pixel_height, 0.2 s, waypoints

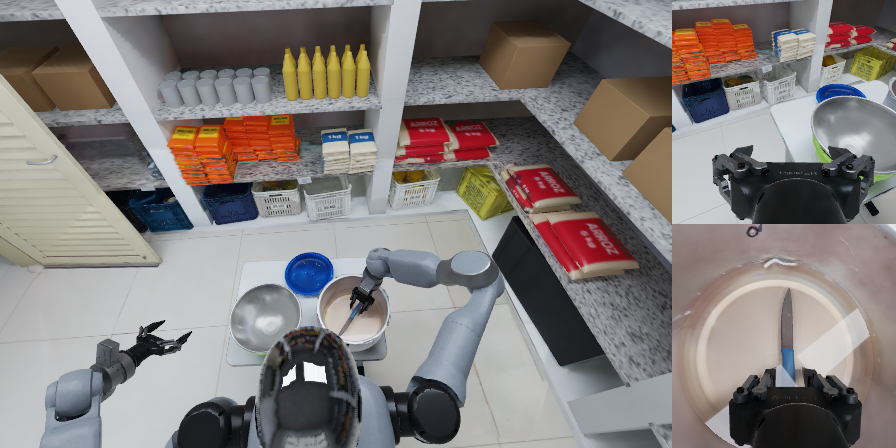R 59 1187 494, -29 93 -21, -82 -13 56, 35. L -511 933 345, 27 60 75, 94 -1 -34, 102. Camera 1205, -1 78 63, 100 2 0

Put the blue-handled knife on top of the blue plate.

R355312016500500500499
